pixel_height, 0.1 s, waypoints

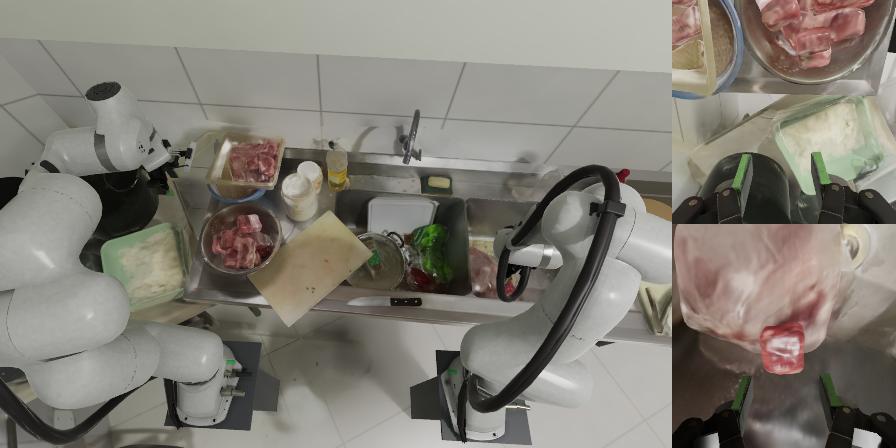R 591 1218 421, 6 97 -24, 96 1 27, 64. L -474 883 585, 0 100 1, -2 1 -100, 56. Camera 1473, -1 89 46, 100 1 0

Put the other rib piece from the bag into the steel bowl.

R508284205501500499499 L171184590500499500499
